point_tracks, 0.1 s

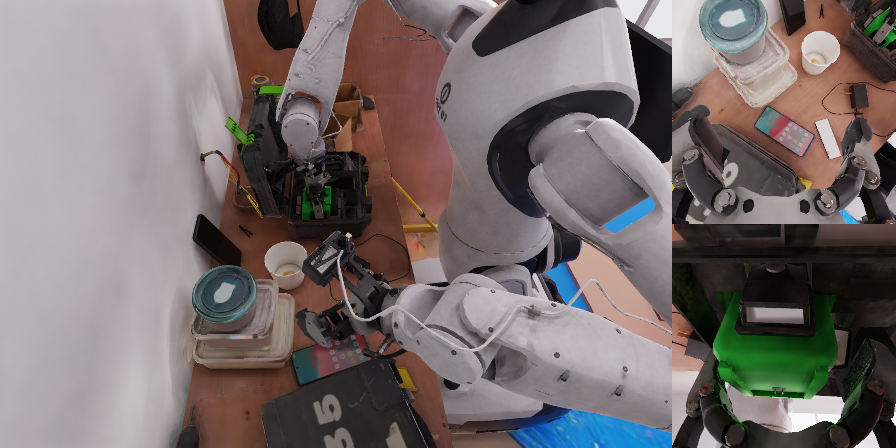R -41 -56 998, 13 67 73, -2 -73 68, 118. L -11 117 609, -63 1 78, 62 -60 50, 117. Camera 790, 0 -66 -76
0: (312.5, 166.6, 0.910)
1: (320.2, 221.8, 0.951)
2: (320.5, 185.1, 1.045)
10: (383.2, 309.8, 0.515)
11: (354.5, 268.8, 0.643)
12: (300.1, 328.9, 0.574)

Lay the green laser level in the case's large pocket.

0: (312.4, 164.3, 0.905)
1: (320.2, 220.2, 0.945)
2: (320.6, 182.9, 1.040)
10: (367.7, 300.5, 0.524)
11: (345.6, 260.2, 0.650)
12: (289.6, 312.4, 0.590)
